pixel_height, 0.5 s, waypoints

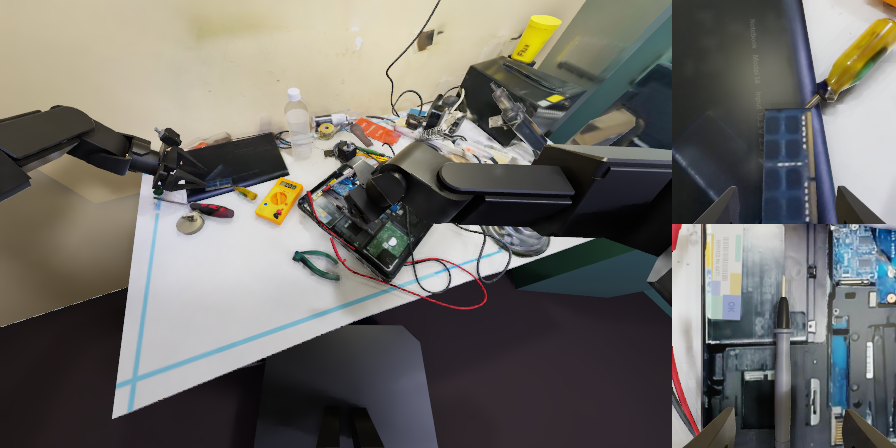R 49 378 266, -30 91 30, 71 0 71, 49. L -354 417 385, 65 73 22, 26 6 -96, 45. Base. Camera 470, -1 86 50, 100 1 0

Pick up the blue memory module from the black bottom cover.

R342200132505475513501 L207180038500500501501 B500500500
